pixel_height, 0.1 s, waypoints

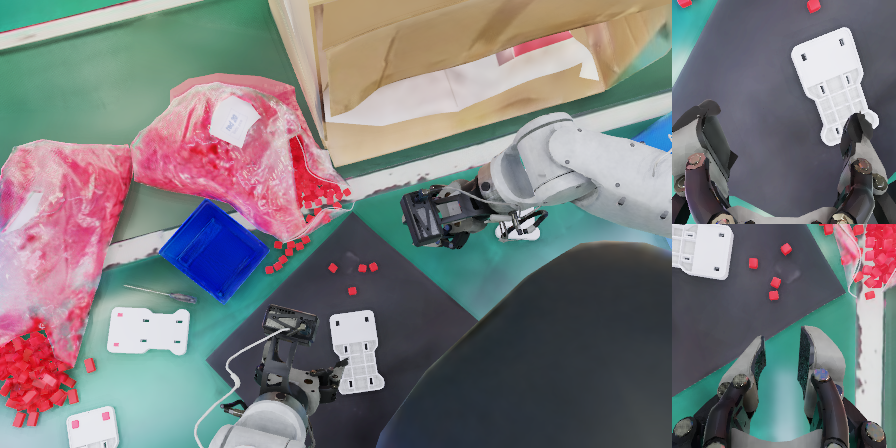R 120 919 258, -64 74 -18, -29 -1 96, 27. L -39 952 77, 21 80 57, 97 -9 -23, 91. Camera 1024, 0 96 28, 100 0 0

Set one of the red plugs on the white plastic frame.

R389239093510479487500 L281370086514515496501
